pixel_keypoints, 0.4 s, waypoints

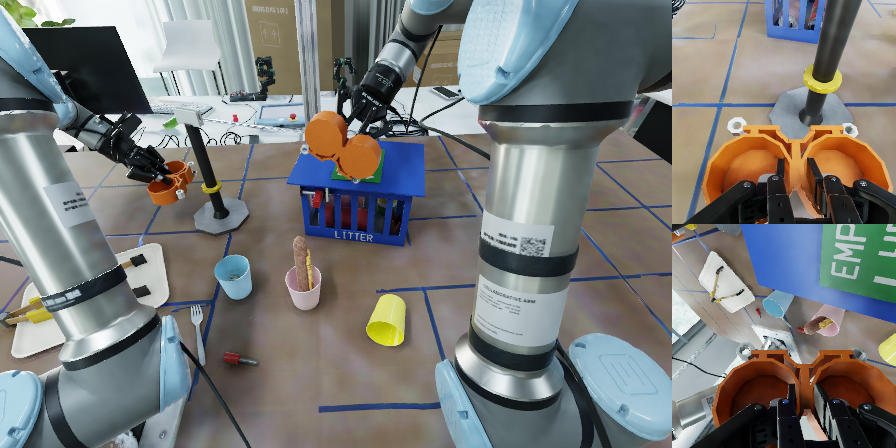R 17 -162 675, -52 85 -8, 84 53 14, 23. L -464 -128 930, 69 51 52, 5 68 -73, 22. Camera 651, -2 -73 -68

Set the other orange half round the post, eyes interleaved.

R538309500504377502512385497 L298371451339422452343416436
